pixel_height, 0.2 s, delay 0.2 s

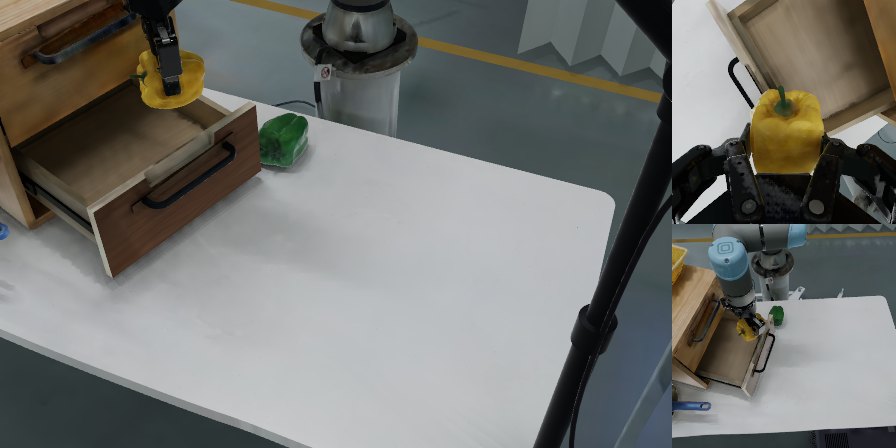R -230 660 895, 0 100 0, -34 0 94, 62. Camera 929, 0 73 68, 100 0 0

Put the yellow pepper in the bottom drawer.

R158049290500507500461
